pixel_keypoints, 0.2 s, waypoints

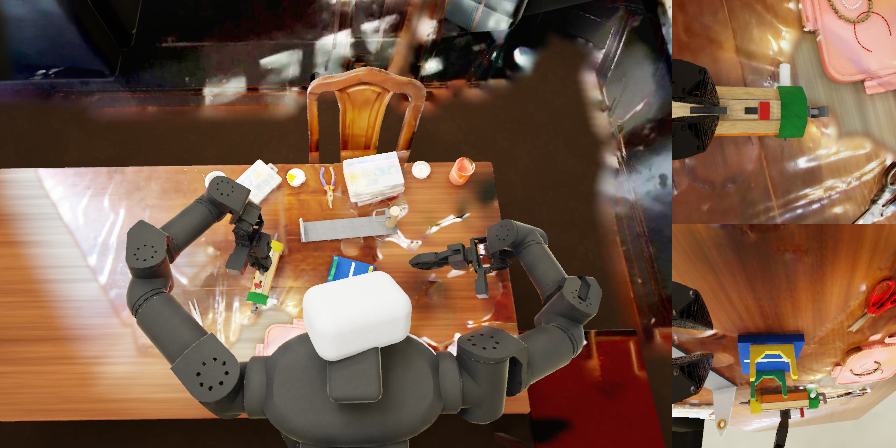R 244 124 1277, -87 19 45, -48 -41 -77, 21. L -230 141 1273, 1 62 79, -97 -19 16, 7. Camera 1325, 0 -33 -94

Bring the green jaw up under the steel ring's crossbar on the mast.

R615550500579561497576557503 L421534500425566499430568501
